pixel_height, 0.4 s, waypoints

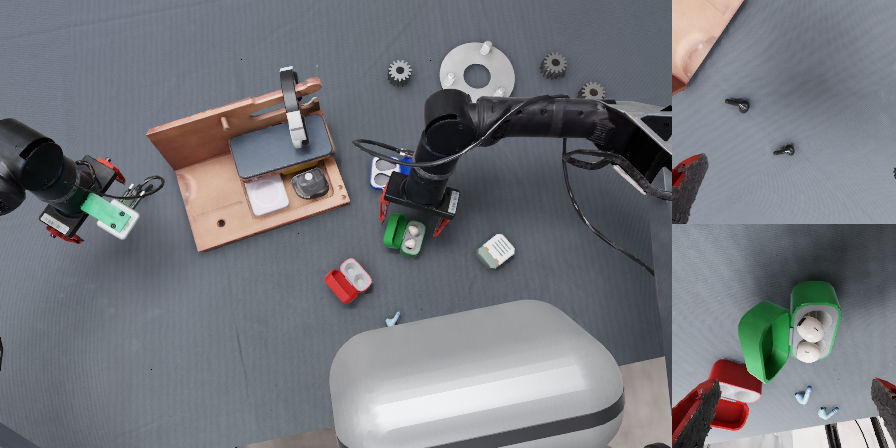R 118 948 238, -11 93 -35, 96 0 -29, 80. L -353 870 242, 0 100 0, -51 0 -86, 98. Camera 1024, 0 97 25, 100 0 0

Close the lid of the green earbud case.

R409229059499500501501 L098209154500500500501
